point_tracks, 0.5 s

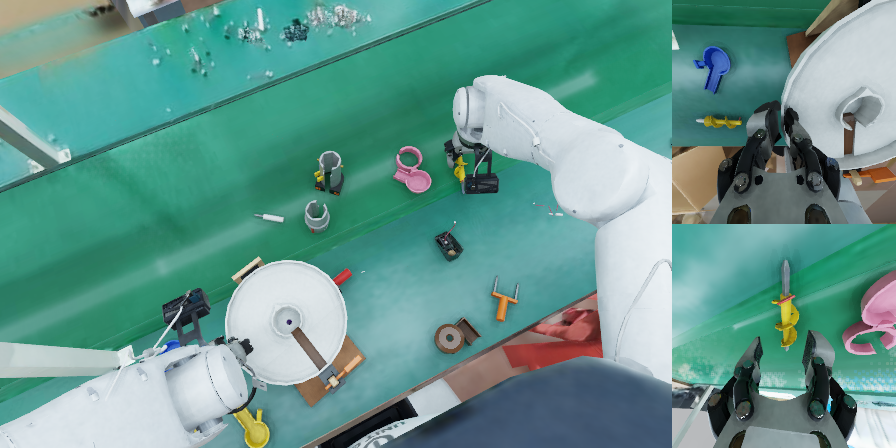R 311 -160 972, 16 24 96, -99 4 15, 58. L -189 225 726, -10 9 99, 89 -45 13, 5. Camera 910, 0 -33 -95
0: (472.7, 135.3, 0.857)
1: (481.2, 156.7, 0.966)
2: (447.9, 158.9, 0.978)
10: (218.7, 365.9, 0.607)
11: (237.8, 345.5, 0.728)
12: (225.3, 352.0, 0.725)

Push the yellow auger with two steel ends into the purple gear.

0: (469.0, 141.2, 0.878)
1: (478.6, 161.8, 0.985)
2: (445.7, 164.1, 0.998)
10: (218.7, 365.9, 0.607)
11: (236.6, 346.1, 0.727)
12: (226.4, 351.4, 0.725)
